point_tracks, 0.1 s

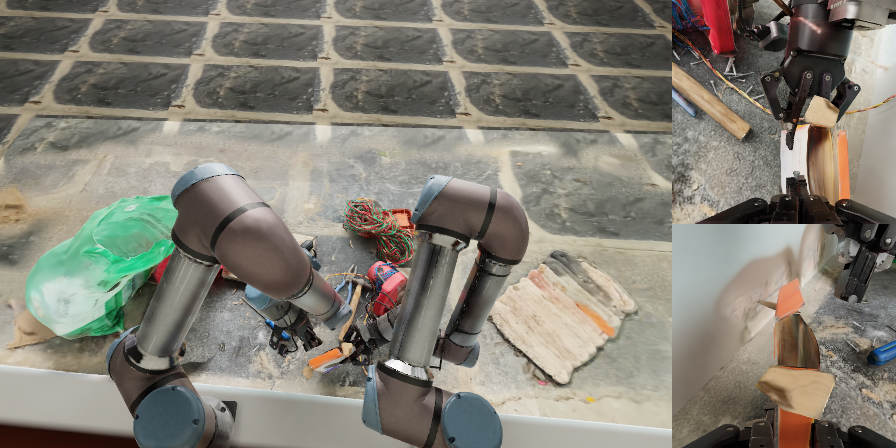R 21 420 1191, -73 59 36, -36 -77 53, 27. L -58 357 1129, 43 63 64, 27 58 -76, 2. Camera 1308, 2 -57 -82
0: (371.2, 338.4, 1.148)
1: (345.2, 363.5, 1.178)
2: (339.8, 349.4, 1.203)
10: (296.8, 324.0, 1.052)
11: (317.7, 345.5, 1.121)
12: (315.9, 339.4, 1.138)

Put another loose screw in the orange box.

0: (371.2, 338.4, 1.148)
1: (343.7, 359.4, 1.185)
2: (341.3, 353.4, 1.196)
10: (297.7, 326.0, 1.051)
11: (318.5, 347.2, 1.120)
12: (316.9, 341.6, 1.136)
